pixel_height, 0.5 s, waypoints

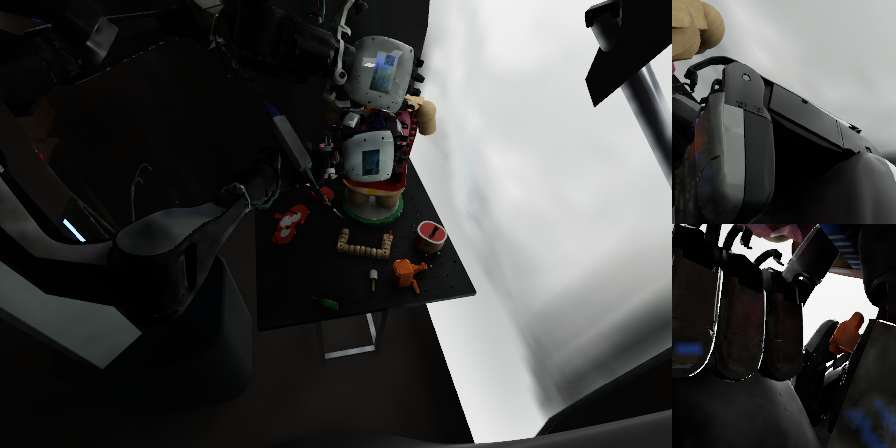R 76 361 584, 27 -61 74, -95 -4 31, 13, tips 52 98 72, 53 59 76, 28 80 14, 41 79 -2, 54 79 -14. L 62 313 544, 6 96 28, 98 -1 -18, 31, tips 39 -102 74, 39 -44 76, 23 -73 15, 37 -72 0, 52 -72 -12. Camera 630, -1 76 65, 100 2 0

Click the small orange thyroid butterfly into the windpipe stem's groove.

R379115269500500500487t500501500i500500500 L376100317500500500484t500500500i500500500l500500500
